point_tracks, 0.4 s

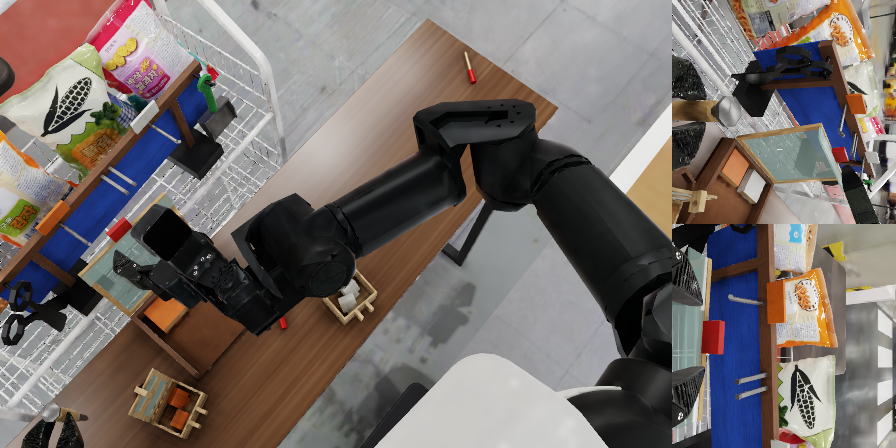R -285 19 880, -72 -27 64, 56 -77 31, 51. L -377 270 854, -5 -67 74, 100 -4 3, 18. Camera 1054, 0 -38 -93
0: (180.6, 264.2, 0.802)
1: (116.1, 257.8, 0.869)
2: (149.8, 218.4, 0.891)
10: (32.1, 510.5, 0.765)
11: (73.6, 421.2, 0.855)
12: (45.6, 422.5, 0.854)

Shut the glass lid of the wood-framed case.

0: (176.0, 262.3, 0.809)
1: (112.5, 255.6, 0.876)
2: (146.8, 216.3, 0.898)
10: (32.3, 510.3, 0.765)
11: (67.2, 421.3, 0.855)
12: (52.3, 422.1, 0.854)
